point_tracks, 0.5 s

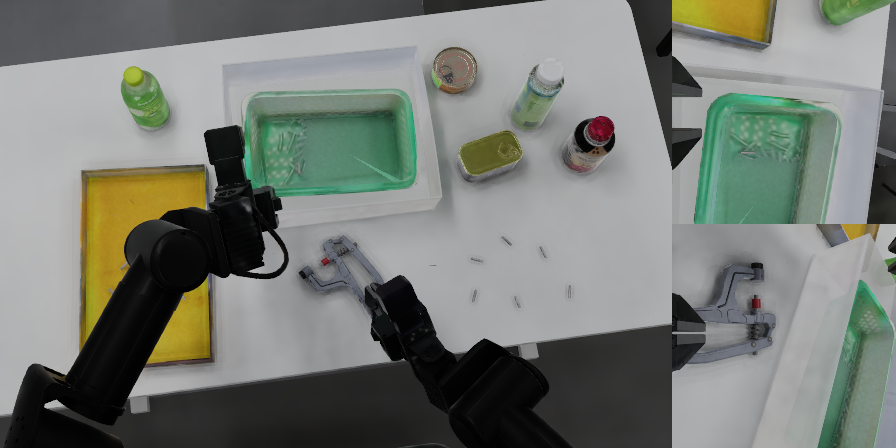R 62 111 1348, -40 -45 80, 85 -51 14, 3. L -122 -40 1295, 2 -24 97, 98 -18 -7, 24. Camera 1368, 0 -27 -96
0: (411.4, 337.4, 1.252)
1: (369.1, 298.6, 1.346)
2: (381.4, 291.1, 1.349)
10: (244.9, 215.7, 1.178)
11: (269.4, 195.1, 1.293)
12: (240.6, 200.4, 1.296)

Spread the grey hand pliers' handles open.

0: (412.2, 339.9, 1.258)
1: (370.7, 300.8, 1.353)
2: (382.5, 293.7, 1.356)
10: (207.3, 244.3, 1.181)
11: (231.8, 232.3, 1.300)
12: (202.7, 242.2, 1.300)
